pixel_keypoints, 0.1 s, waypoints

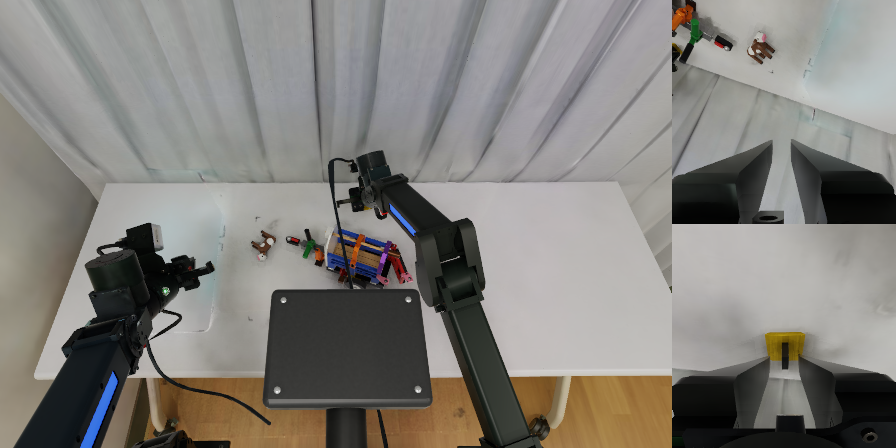R 77 -63 1017, -12 2 99, -97 19 -12, 26. L -271 72 707, 9 -31 95, -95 27 18, 15. Camera 852, 0 -52 -85

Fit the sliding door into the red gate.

R539458501532465499526466502 L317606500343563501363556499
